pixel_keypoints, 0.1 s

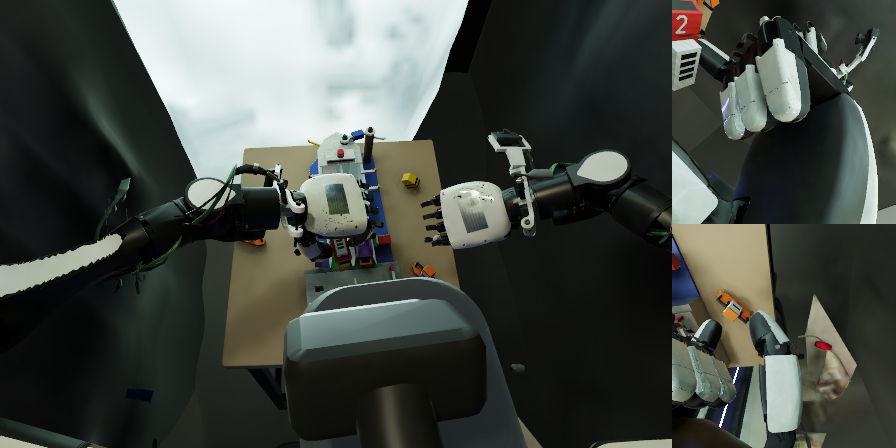R 205 20 732, 0 71 71, 100 -7 6, 29, tips 43 100 66, 46 46 72, 22 75 5, 35 74 -9, 46 75 -28. L 7 37 701, 28 82 49, 95 -32 0, 25, tips 39 -99 72, 39 -47 74, 22 -73 14, 35 -74 -2, 50 -73 -16. Camera 765, 1 -51 -86

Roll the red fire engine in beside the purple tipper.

R635436500604519500634516500t500499500i500500500 L500459507522551508510555507
